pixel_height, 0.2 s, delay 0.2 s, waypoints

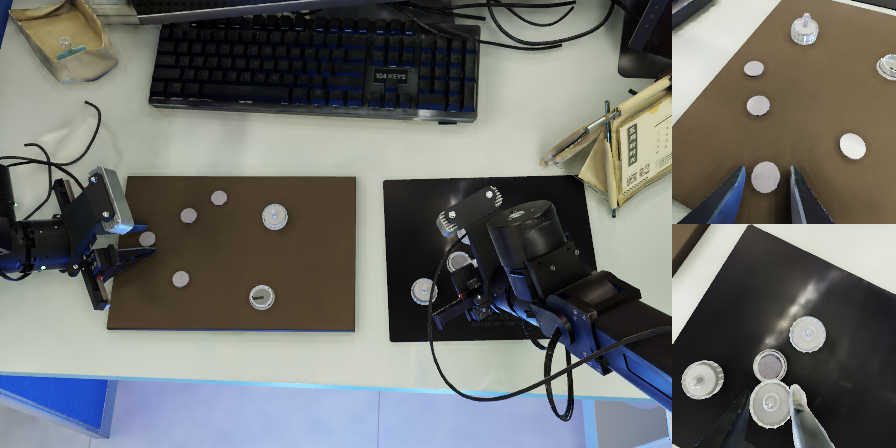R 139 821 283, -25 85 47, 88 0 48, 29. L -264 838 333, 73 61 31, 41 -1 -91, 32. Camera 861, -3 92 39, 100 3 0

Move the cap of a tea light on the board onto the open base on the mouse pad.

R476270040500499501489 L140240023499500501501
